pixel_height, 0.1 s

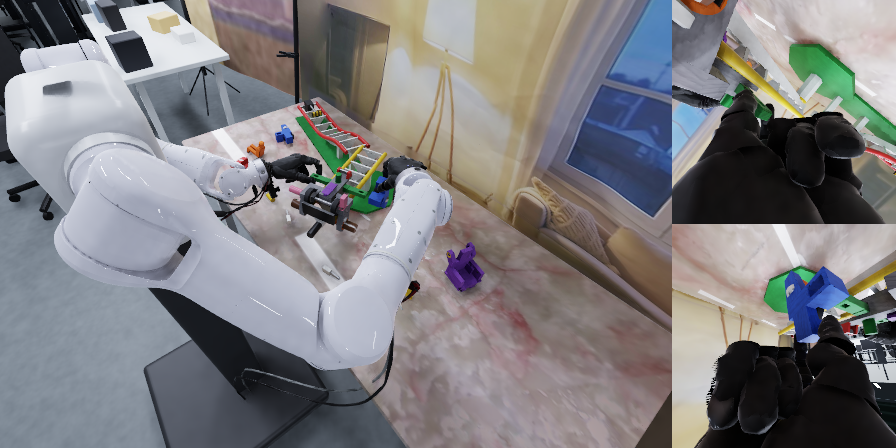R 127 563 650, -60 71 37, -50 3 -87, 24, tips -14 -134 178, -13 -170 182, -18 -134 104, -4 -136 98, 14 -135 95. L -56 610 724, 87 0 -49, 49 5 87, 16, tips 15 142 191, 13 168 180, 1 131 108, 14 131 99, 30 132 94. Camera 773, 0 75 66, 100 0 0

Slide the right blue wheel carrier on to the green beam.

R384182209500500500487t500500500i500500500l500500500 L317176168507500496484t500500500
